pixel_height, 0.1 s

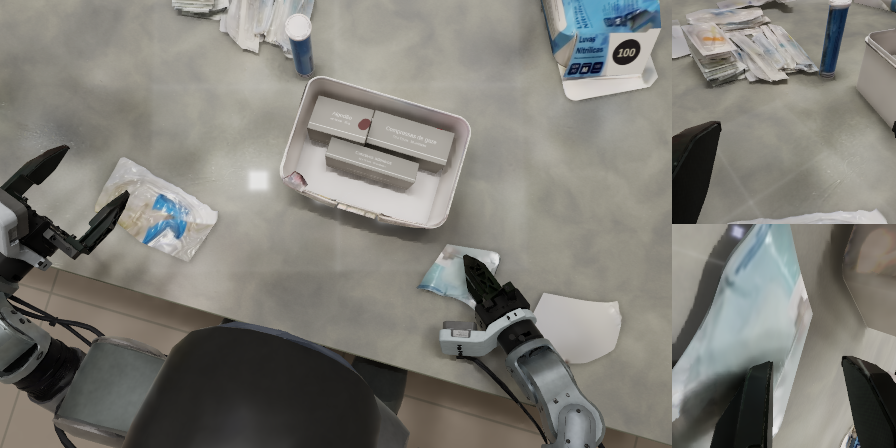R 188 667 -14, -33 60 72, -24 -80 56, 31. L -269 523 89, 59 25 77, 80 -3 -60, 82. Camera 695, 0 100 7, 100 0 0

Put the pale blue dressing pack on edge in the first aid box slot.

R468276021498500499499
